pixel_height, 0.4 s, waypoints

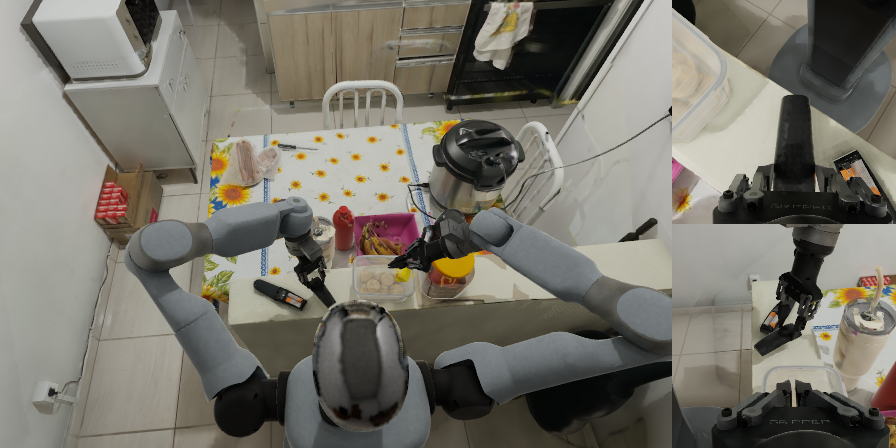R 131 1025 477, -74 67 2, 2 0 100, 5. L -80 1168 482, 17 96 -23, -80 0 -61, 43. Camera 1229, -2 86 51, 100 2 0

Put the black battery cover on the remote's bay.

R391266204500500500499 L298278061499475498488
